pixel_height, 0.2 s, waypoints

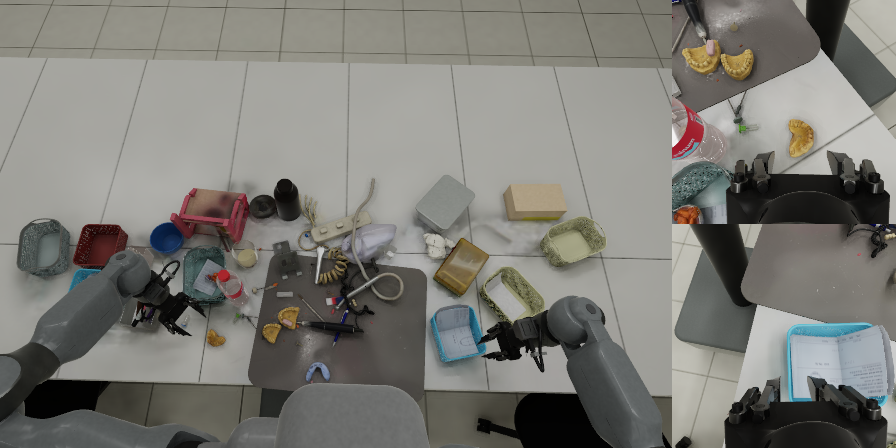R 381 1177 192, -34 94 -6, -19 0 98, 32. L -393 1218 266, 35 91 -22, -54 0 -84, 60. Camera 1303, 0 90 43, 100 0 0

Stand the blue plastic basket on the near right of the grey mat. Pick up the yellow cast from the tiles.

R475353097499500500499 L204330057499499500495
